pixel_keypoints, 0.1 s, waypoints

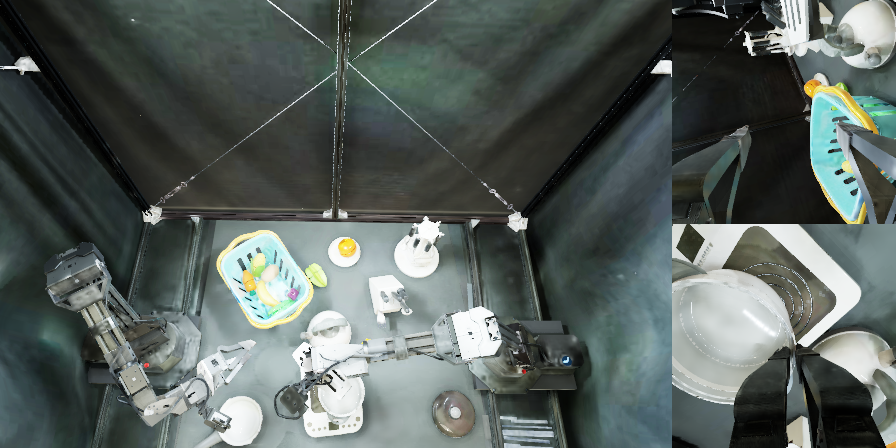R -25 379 1084, 2 47 88, -74 -59 33, 2. L -195 282 962, 77 -34 54, -28 57 77, 67. Camera 1247, 2 -45 -89

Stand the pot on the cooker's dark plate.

R476705516480723515476717512 L363730500411699503416676497
